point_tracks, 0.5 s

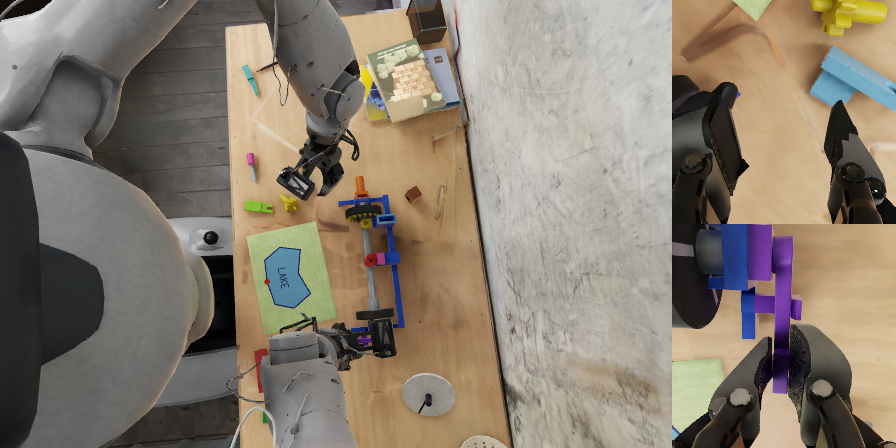R 36 251 866, 42 10 90, 14 98 -17, 9. L -41 -92 900, -14 57 81, -79 -55 25, 49. Camera 949, 0 -19 -98
0: (328.6, 352.4, 0.757)
1: (352.0, 335.0, 0.868)
2: (354.0, 349.1, 0.863)
10: (323.3, 142.6, 0.802)
11: (305.1, 174.2, 0.908)
12: (329.7, 190.6, 0.891)

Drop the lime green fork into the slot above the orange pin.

0: (328.5, 352.5, 0.757)
1: (352.2, 337.3, 0.867)
2: (353.6, 346.9, 0.864)
10: (271.4, 168.9, 0.780)
11: (269.5, 176.1, 0.903)
12: (274.5, 207.8, 0.883)
